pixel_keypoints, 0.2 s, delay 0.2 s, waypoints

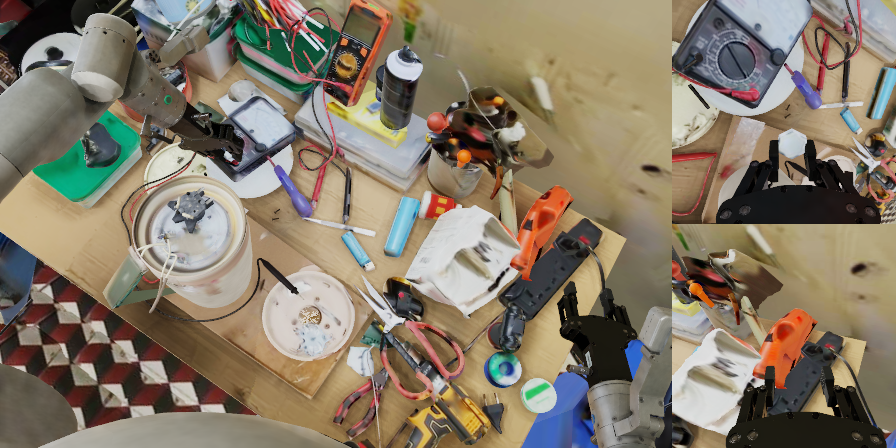R 335 98 790, 9 -72 69, 98 18 7, 43. L -166 -108 915, 41 33 85, 91 -5 -42, 23. Camera 937, 0 -42 -91

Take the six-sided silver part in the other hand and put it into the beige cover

R750726499707595488748602492 L352333475415392471398395470
